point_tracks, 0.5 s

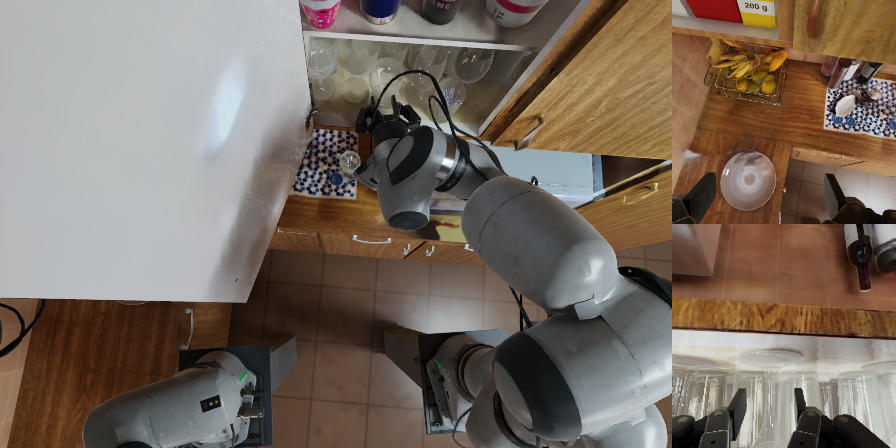R 105 -275 954, -5 -77 63, -100 6 -1, 44. L -533 -9 752, -4 -29 96, 100 -8 2, 89. Camera 1496, 0 -19 -98
0: (390.2, 135.8, 0.878)
1: (397.1, 100.8, 0.954)
2: (368.8, 102.4, 0.953)
10: (-15.8, 241.6, 0.637)
11: (66.2, 216.7, 0.752)
12: (4.2, 221.5, 0.751)

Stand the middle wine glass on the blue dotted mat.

0: (389.1, 129.9, 0.883)
1: (396.0, 95.6, 0.960)
2: (367.9, 97.2, 0.959)
